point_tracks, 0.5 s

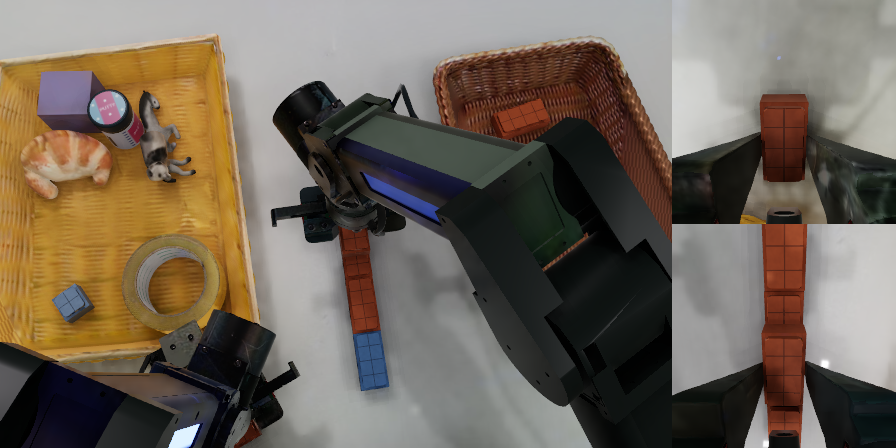R 19 2 781, 1 26 97, -99 14 -2, 31. L -112 214 753, 0 28 96, -86 48 -14, 31. Camera 802, 0 -26 -97
0: (354.2, 194.6, 0.665)
1: (374.8, 223.0, 0.782)
2: (330.6, 229.1, 0.781)
10: (216.5, 416.8, 0.638)
11: (214.2, 429.3, 0.750)
12: (255.0, 405.2, 0.757)

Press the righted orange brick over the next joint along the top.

0: (352.1, 187.9, 0.666)
1: (359.5, 219.1, 0.783)
2: (342.3, 221.6, 0.782)
10: (216.6, 416.9, 0.638)
11: (226.7, 422.0, 0.752)
12: (242.7, 412.5, 0.755)
